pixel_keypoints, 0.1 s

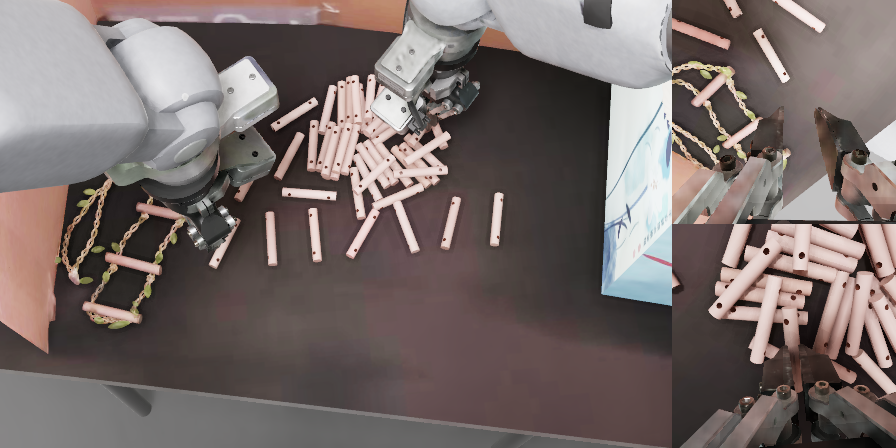R 101 -114 1091, 0 34 94, -81 -55 20, 9. L -126 12 951, 1 34 94, 58 77 -28, 22. Camera 1014, 0 -34 -94

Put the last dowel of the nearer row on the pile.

R597273505596357506581344504 L355452498384548498359494499
